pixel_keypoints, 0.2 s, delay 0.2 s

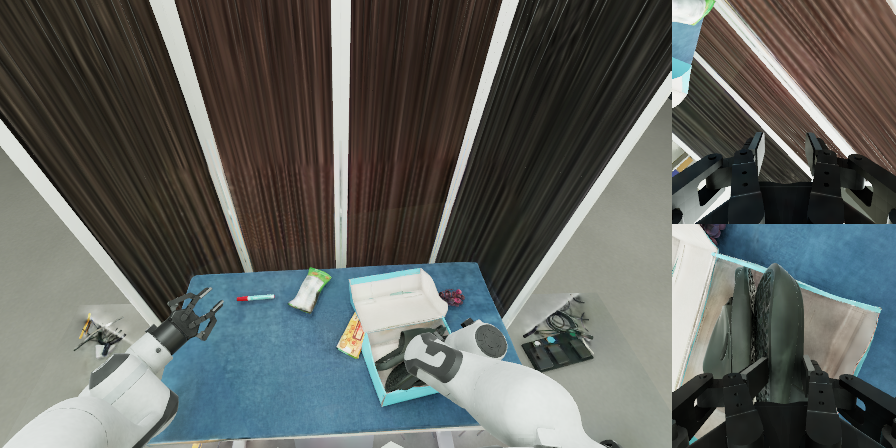R 310 387 1019, -4 44 90, 56 76 -34, 29. L -330 200 919, 58 -59 56, -61 -77 -18, 38. Camera 1154, -2 -69 -73

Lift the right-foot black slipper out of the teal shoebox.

R620690493603691490608700500 L339663500368598499385626501
